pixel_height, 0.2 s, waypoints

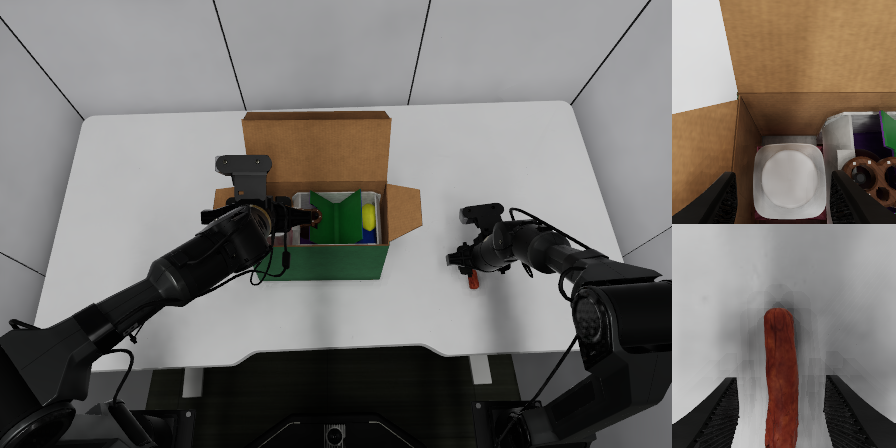R 278 848 312, -2 98 18, 100 0 9, 44. L -116 660 336, -2 80 59, 100 1 1, 47. Camera 880, 0 91 42, 100 0 0

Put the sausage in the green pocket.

R473267017498500500502 L245209238500515500499
